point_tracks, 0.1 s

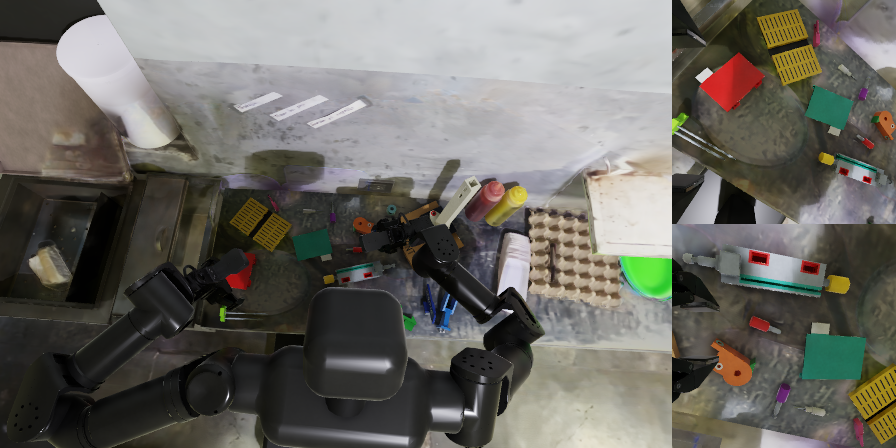R 132 45 1238, -34 15 93, -28 -96 5, 44. L -281 158 1072, 24 8 97, 55 81 -21, 107. Camera 1284, 1 -34 -94
0: (396.7, 233.6, 1.127)
1: (381.0, 248.3, 1.236)
2: (375.3, 228.7, 1.240)
10: (208.2, 285.2, 0.956)
11: (244.5, 302.1, 1.059)
12: (221.3, 262.6, 1.085)

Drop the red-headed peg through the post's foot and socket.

0: (395.8, 235.1, 1.119)
1: (378.0, 251.5, 1.224)
2: (372.4, 231.4, 1.230)
10: (208.1, 285.2, 0.956)
11: (244.4, 302.1, 1.059)
12: (221.2, 262.7, 1.085)
